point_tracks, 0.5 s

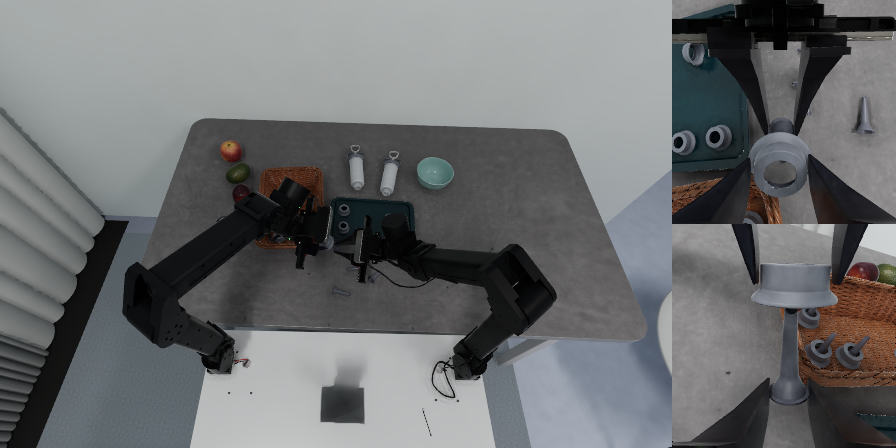R 8 65 950, -87 1 50, 13 -96 25, 21. L -31 42 892, 54 29 79, -14 96 -26, 31. Camera 953, 1 -54 -84
0: (381.1, 249.5, 0.891)
1: (338.0, 255.9, 0.945)
2: (340.0, 241.0, 0.955)
10: (292.7, 227.0, 0.797)
11: (321.8, 250.9, 0.885)
12: (324.9, 230.9, 0.899)

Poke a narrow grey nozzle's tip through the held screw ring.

0: (375.0, 245.4, 0.859)
1: (331.5, 248.0, 0.917)
2: (332.6, 240.5, 0.922)
10: (292.7, 227.0, 0.797)
11: (322.8, 244.8, 0.889)
12: (324.0, 237.0, 0.895)
